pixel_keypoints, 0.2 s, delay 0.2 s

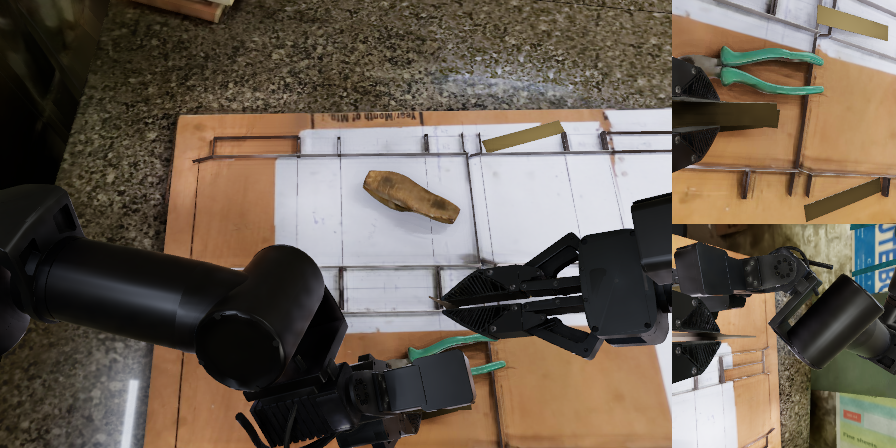R 115 76 503, -80 19 58, 4 -93 37, 7. L 89 225 687, 44 28 85, 16 91 -39, 23. Camera 776, 0 -37 -93

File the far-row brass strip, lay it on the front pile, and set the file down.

R764601500625640503624609497 L533781492569793502566768489
